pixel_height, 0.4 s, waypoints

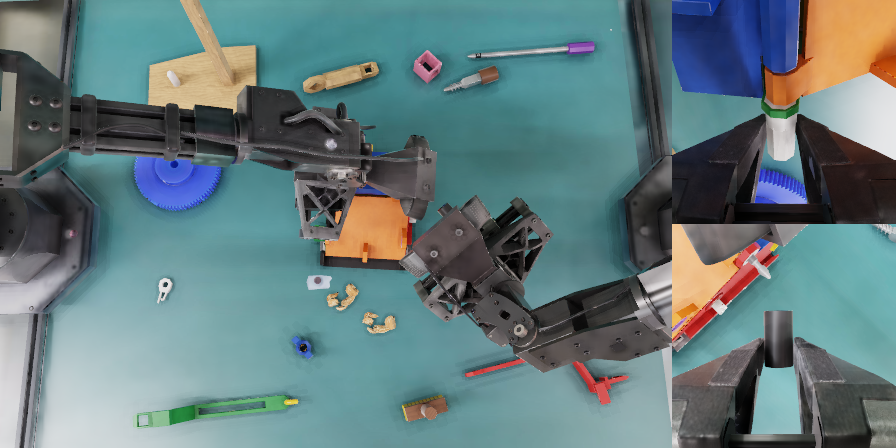R 113 689 157, -22 69 69, 73 -35 59, 15. L -63 724 217, -23 97 12, -6 11 -99, 13. Camera 792, -4 97 22, 100 5 0

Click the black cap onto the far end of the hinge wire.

R458207097514467484485 L314185068500500500487
